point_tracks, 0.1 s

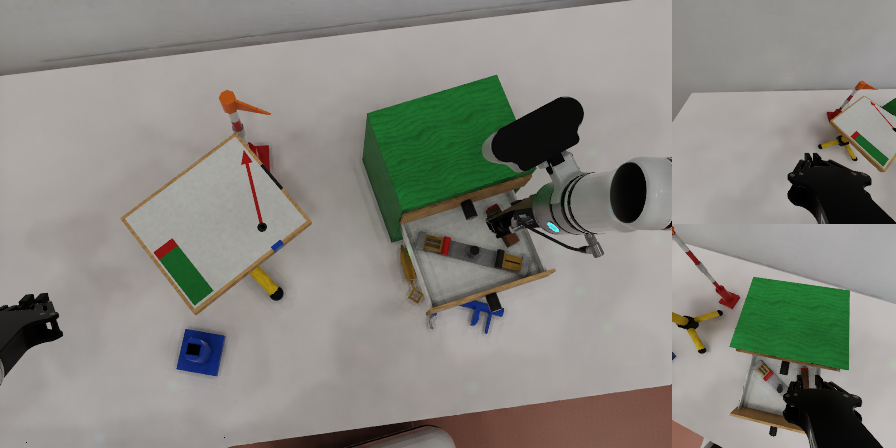R 215 -12 856, -12 3 99, 88 -46 12, 28. L -309 84 707, -4 -29 96, 100 -9 1, 8. Camera 935, 0 -26 -97
0: (549.4, 209.2, 0.737)
1: (491.8, 222.8, 0.853)
2: (524.6, 205.4, 0.859)
10: (-17.8, 361.5, 0.592)
11: (48.7, 304.0, 0.707)
12: (21.7, 306.4, 0.706)

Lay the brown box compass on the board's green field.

0: (543.6, 210.7, 0.750)
1: (487.8, 224.1, 0.866)
2: (520.4, 206.6, 0.872)
10: (-17.8, 361.4, 0.592)
11: (48.1, 303.9, 0.707)
12: (22.3, 306.2, 0.706)
